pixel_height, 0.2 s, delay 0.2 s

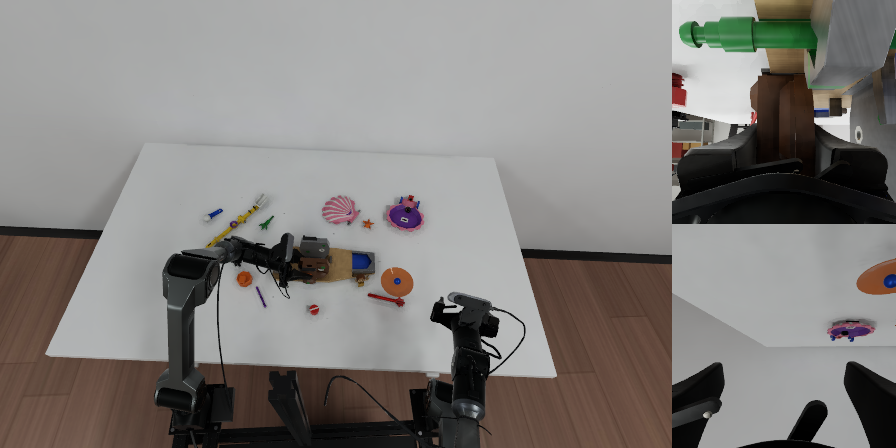R 341 877 360, 26 58 77, -96 5 29, 98. L -58 990 520, 88 48 -4, 3 1 100, 38. Camera 1053, 2 82 57, 100 -3 0

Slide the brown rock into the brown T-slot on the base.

R463307176500500500501 L308270062500499501514
